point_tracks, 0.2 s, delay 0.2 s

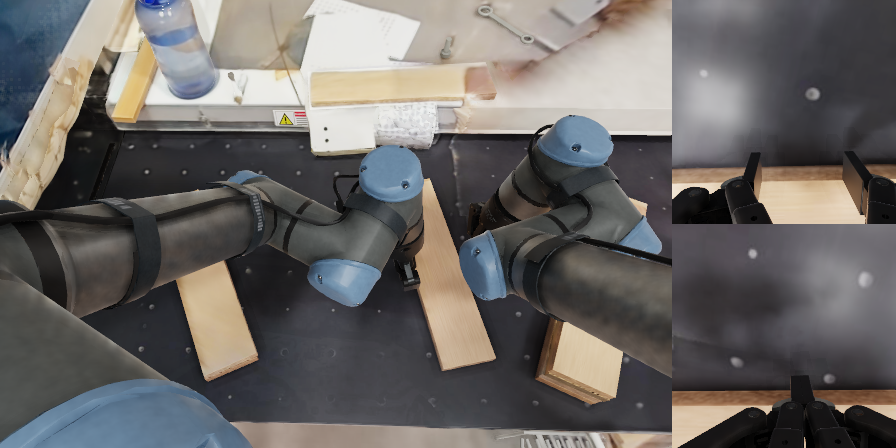R 249 54 790, -16 51 84, 20 86 -48, 0. L 123 76 783, 18 45 87, -18 -86 48, 57. Camera 752, -2 -49 -87
0: (503.6, 219.4, 0.689)
1: (469.4, 248.4, 0.795)
2: (473.4, 258.3, 0.785)
10: (400.0, 237.8, 0.679)
11: (398.1, 247.0, 0.802)
12: (409.1, 285.4, 0.765)

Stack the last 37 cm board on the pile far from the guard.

0: (497.0, 224.5, 0.701)
1: (464.2, 252.5, 0.807)
2: (467.9, 262.1, 0.797)
10: (402.7, 241.3, 0.692)
11: (400.4, 249.9, 0.815)
12: (411.4, 287.9, 0.778)
